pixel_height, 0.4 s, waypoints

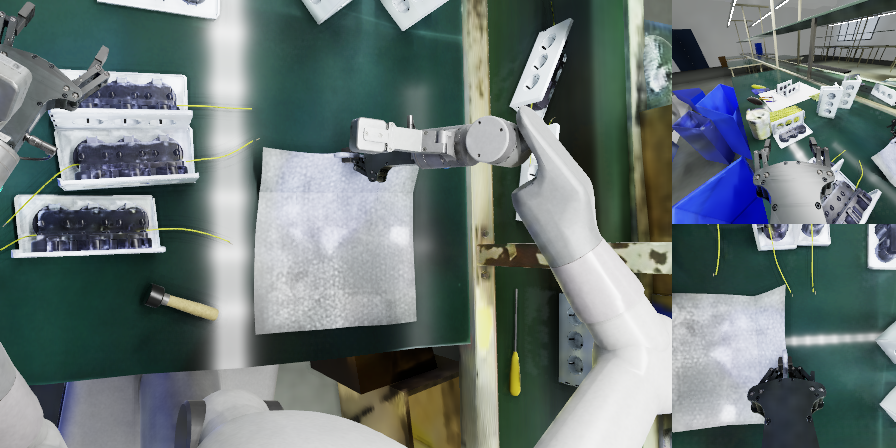R 385 795 148, -41 91 4, -2 -6 100, 8. L -27 628 215, 43 23 87, 90 0 -44, 70. Camera 851, 41 91 4, 91 -41 0

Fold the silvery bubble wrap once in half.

R370192120495500500492
